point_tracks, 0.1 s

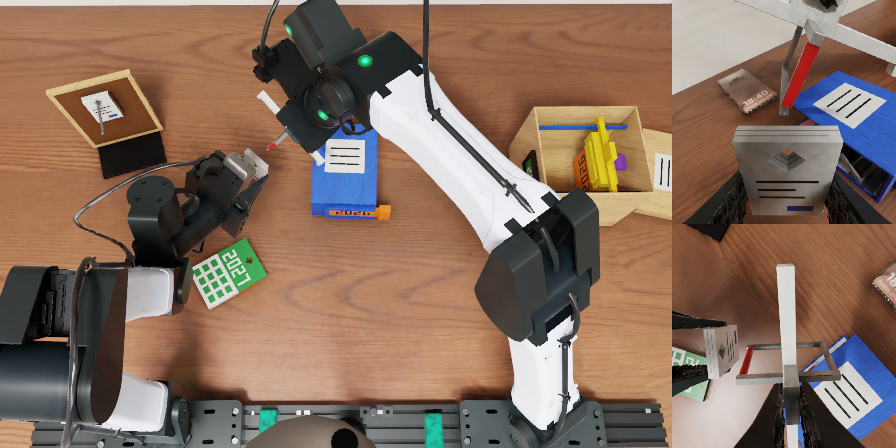R -55 -139 781, -41 7 91, 64 -69 34, 8. L -127 -76 834, 59 -61 53, 76 65 -8, 39. Camera 883, 0 -34 -94
0: (331.3, 101.3, 0.672)
1: (290.0, 130.8, 0.776)
2: (303.1, 118.3, 0.786)
10: (192.6, 222.1, 0.770)
11: (265.5, 185.6, 0.832)
12: (236.1, 160.2, 0.836)

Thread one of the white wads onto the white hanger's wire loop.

0: (331.1, 101.1, 0.672)
1: (291.7, 128.9, 0.777)
2: (301.3, 119.9, 0.784)
10: (193.2, 217.8, 0.773)
11: (256.3, 173.3, 0.836)
12: (246.3, 164.7, 0.837)
